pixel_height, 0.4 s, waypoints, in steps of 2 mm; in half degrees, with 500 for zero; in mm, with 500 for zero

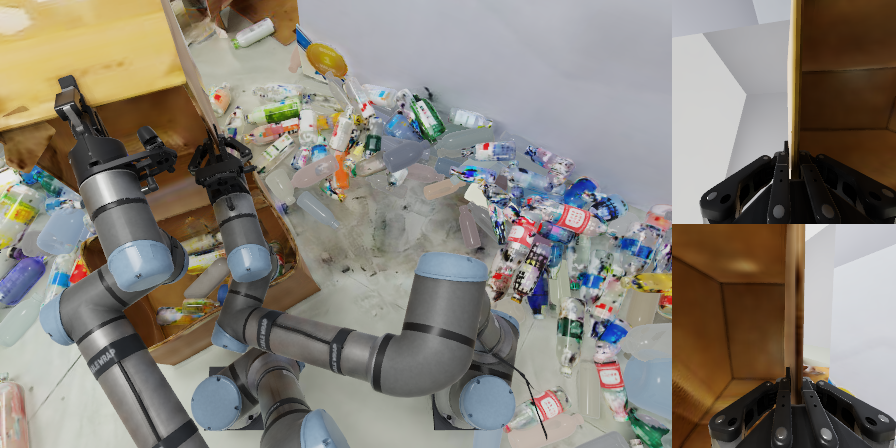R -257 779 469, -33 4 94, 94 2 33, 10. L -396 539 401, -45 -10 89, -9 99 6, 10. Camera 1444, 0 95 32, 100 0 0

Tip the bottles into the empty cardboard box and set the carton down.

R273141347466527502491 L158031470465528502490
